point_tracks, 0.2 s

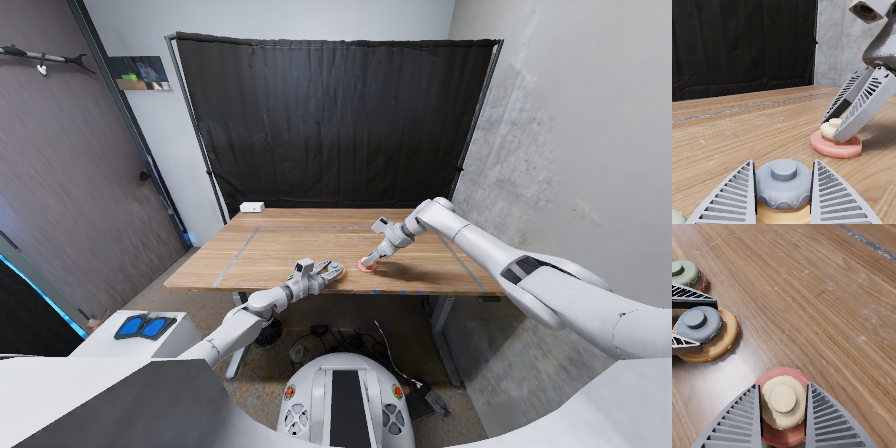R 136 155 838, -46 55 69, 57 -41 71, 46. L -6 178 811, 63 -19 75, 76 31 -56, 57. Base. Camera 588, -1 -87 -49
0: (385.0, 246.7, 0.754)
1: (363.7, 264.0, 0.814)
2: (370.8, 255.7, 0.861)
10: (314.1, 278.1, 0.720)
11: (341.9, 270.7, 0.789)
12: (327.8, 262.7, 0.832)
base: (0.000, 0.000, 0.000)

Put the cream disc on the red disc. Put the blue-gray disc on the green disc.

0: (384.9, 247.4, 0.755)
1: (364.3, 263.8, 0.819)
2: (370.0, 257.0, 0.858)
10: (314.1, 278.1, 0.721)
11: (340.4, 269.8, 0.793)
12: (329.1, 263.4, 0.828)
